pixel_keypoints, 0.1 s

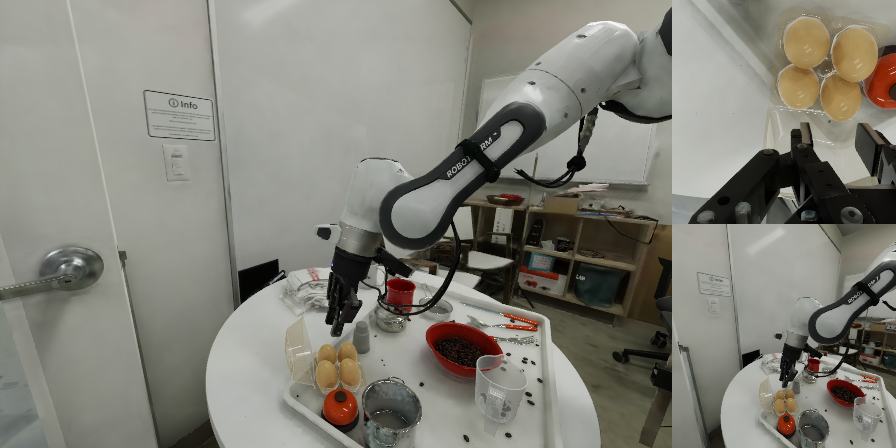R -6 208 556, -25 95 17, 29 24 -92, 38. Camera 480, 2 -97 -25

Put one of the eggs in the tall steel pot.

R515565522497629538517660518
